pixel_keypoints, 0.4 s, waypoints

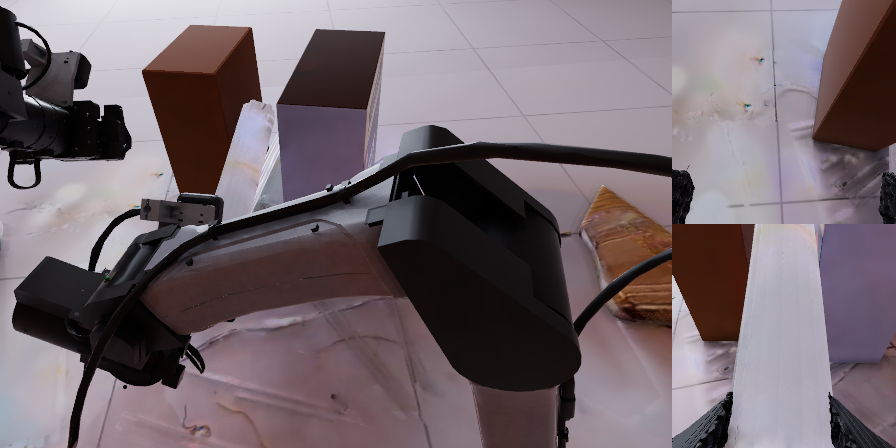R -141 32 560, 12 -39 91, 99 10 -8, 41. L -325 -109 637, 2 -2 100, 100 -4 -2, 90. Camera 585, -2 -74 -67

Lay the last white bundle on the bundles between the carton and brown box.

R337527577374479567389481572 L190365502291394501210398501
